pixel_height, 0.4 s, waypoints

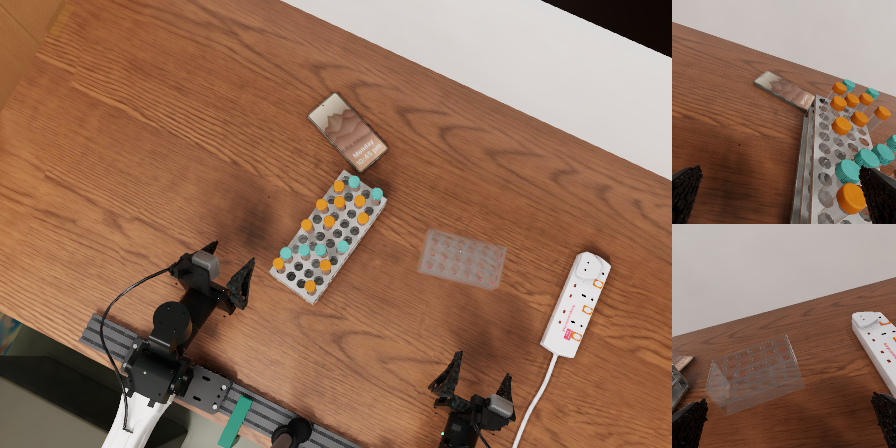R 248 1297 -14, 37 15 92, 88 25 -40, 89. L -184 1301 182, 50 25 83, 85 -33 -41, 82. Camera 1470, 0 98 18, 100 0 0

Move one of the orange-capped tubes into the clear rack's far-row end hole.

R482326183475460487500 L264257208482538547485
